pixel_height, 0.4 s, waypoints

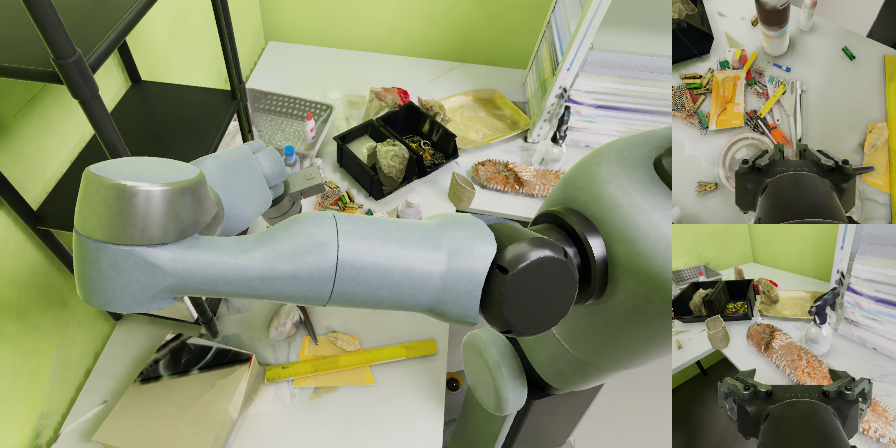R 596 747 675, -46 57 68, 84 4 53, 103. L -45 801 518, 28 96 7, 26 -1 -96, 18. Camera 875, 0 80 60, 100 0 0

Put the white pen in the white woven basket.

L319269057503501495501
